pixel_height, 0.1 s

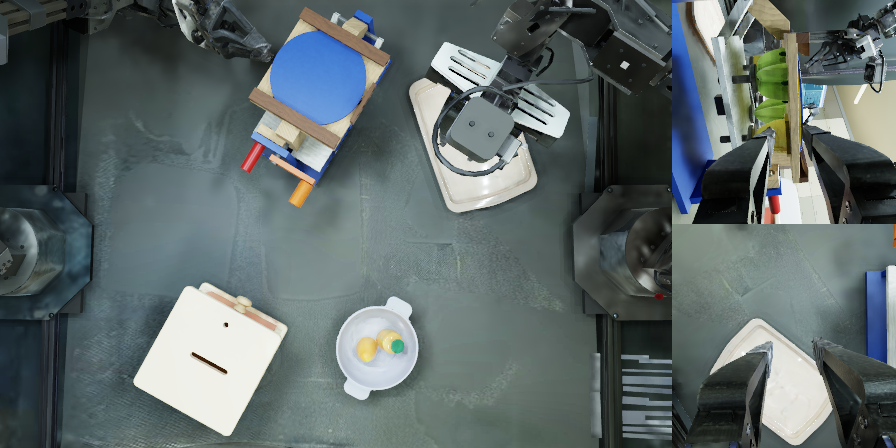R 149 647 132, -24 87 -44, -85 3 52, 30. L -98 727 279, 91 -3 -41, -3 -100 1, 19. Camera 856, 0 100 6, 100 0 0

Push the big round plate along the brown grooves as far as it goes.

R460146209500500500499 L272053131500500500501
